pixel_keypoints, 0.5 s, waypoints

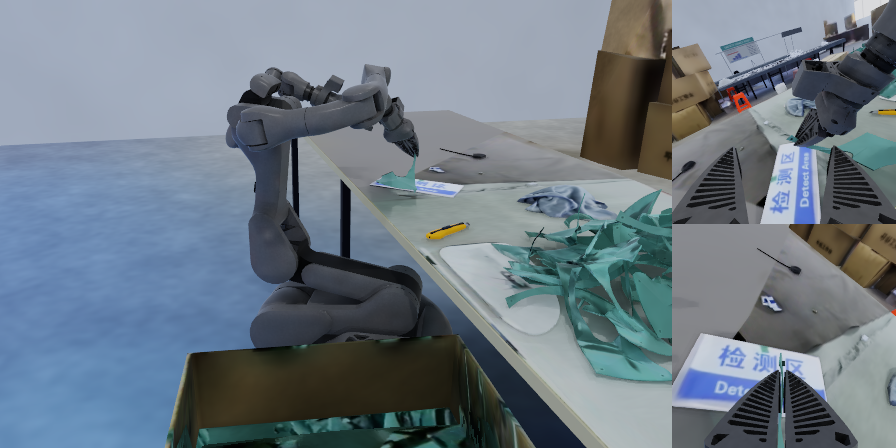R 280 -251 2096, 50 50 71, 86 -16 -49, 5. L 138 -373 2113, 92 39 -7, -30 58 -75, 119. Base. Camera 619, 0 -94 -34

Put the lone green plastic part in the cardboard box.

R563362500575394499580393502 B500500500
